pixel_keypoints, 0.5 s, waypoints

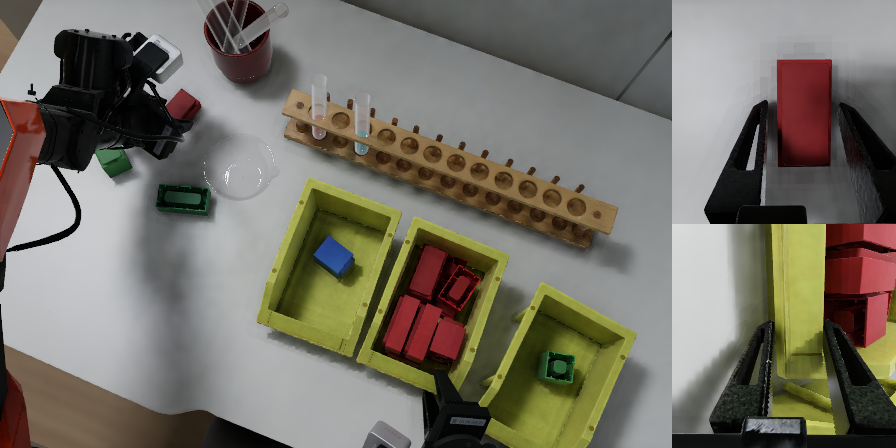R 111 185 877, -14 -60 79, 25 -79 -56, 27. L -210 -142 997, 35 -20 91, 79 58 -18, 41. Camera 937, 0 -28 -96

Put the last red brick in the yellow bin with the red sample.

R626869499593758495602728504 L284344499352345502329320497
